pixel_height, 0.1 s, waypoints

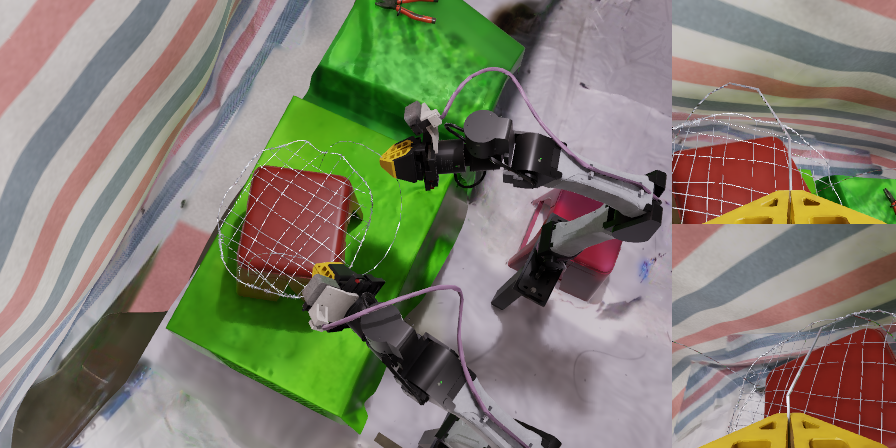R 85 1128 464, -97 24 2, 14 52 84, 1. L -25 1087 263, -64 26 73, 55 -52 66, 0. Camera 1583, 0 95 30, 100 0 0

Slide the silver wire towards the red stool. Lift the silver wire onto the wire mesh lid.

R387161456501500500499 L318271485503500504499
